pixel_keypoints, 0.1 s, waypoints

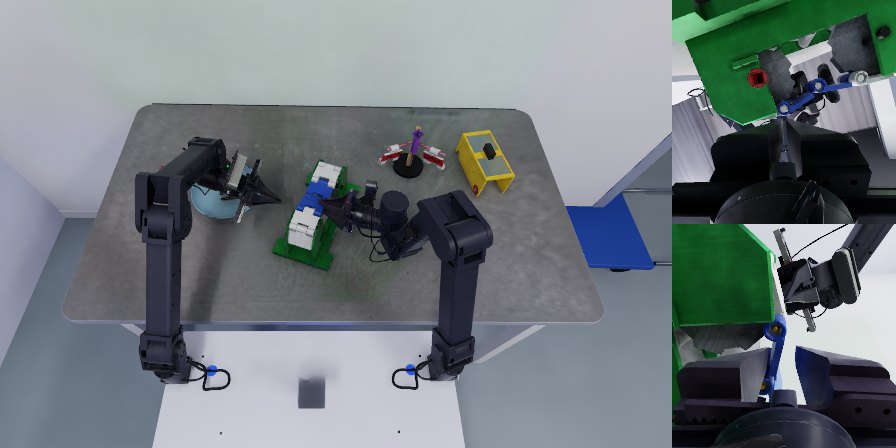R -34 -49 956, -95 -29 15, 3 -56 -83, 23. L -149 -59 954, 94 33 8, 31 -93 19, 0. Camera 928, 2 -52 -85

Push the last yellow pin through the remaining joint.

R535492500490481502490463496 L395441498442460499439471499
